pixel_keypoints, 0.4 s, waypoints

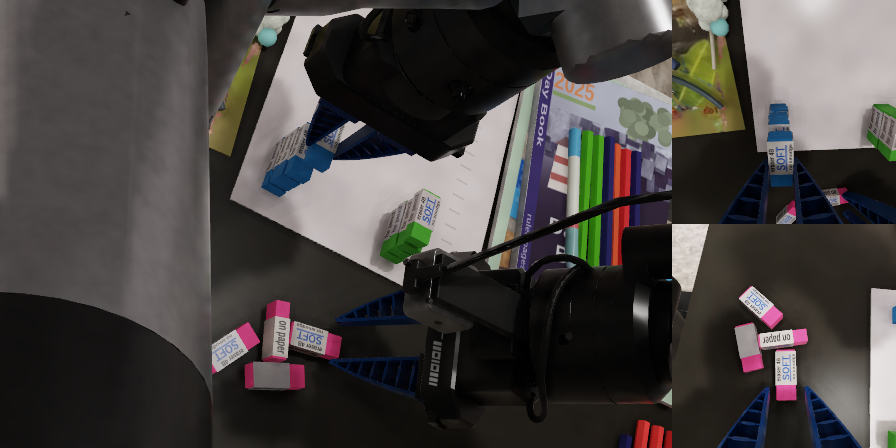R 11 87 799, -86 9 51, 14 -91 39, 28. L -5 -57 771, -48 26 84, 83 44 34, 17. Camera 708, 49 -27 -83

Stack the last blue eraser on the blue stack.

R648672508494722508503638506 L570302517499409513462378515
